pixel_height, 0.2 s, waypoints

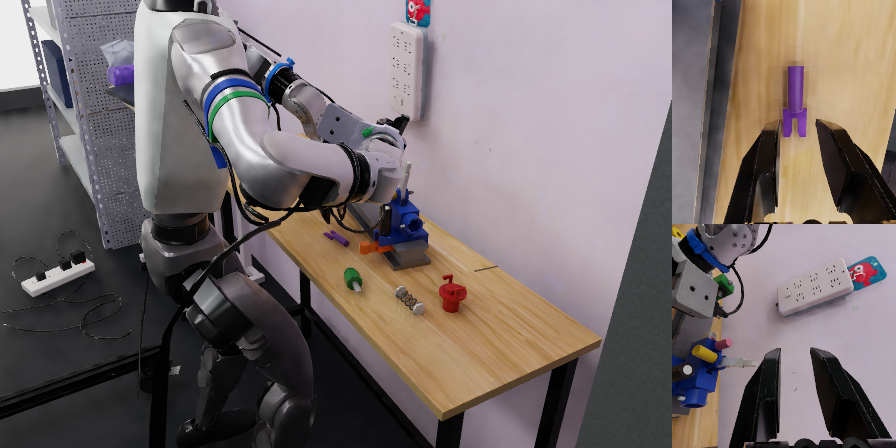R 73 322 873, 10 12 99, 40 -92 7, 22. L -1 538 1006, 15 96 -25, -84 0 -54, 25. Camera 585, 0 48 88, 100 0 0

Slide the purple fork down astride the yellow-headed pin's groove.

R384132263499501501501 L336229023501500500501
